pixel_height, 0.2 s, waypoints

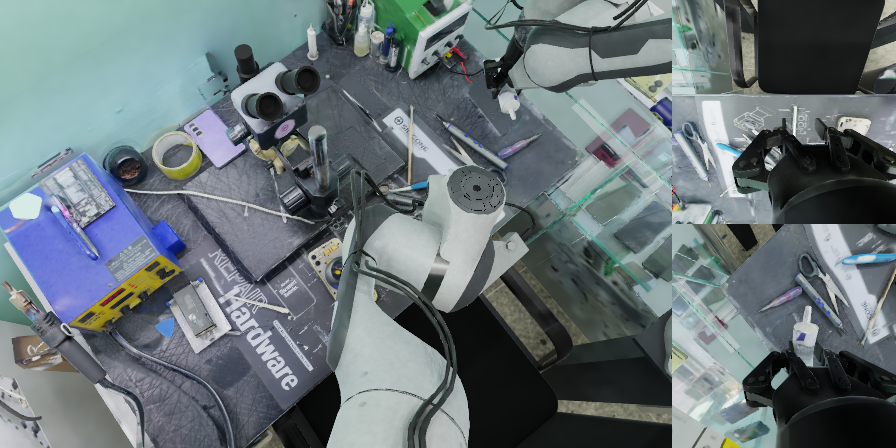R 344 845 568, 0 100 0, -100 0 -6, 40. L 168 874 223, 1 100 0, -77 0 -63, 54. Camera 937, 0 95 32, 100 0 0

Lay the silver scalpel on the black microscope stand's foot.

R505092090501500500460 L425259059501500501501
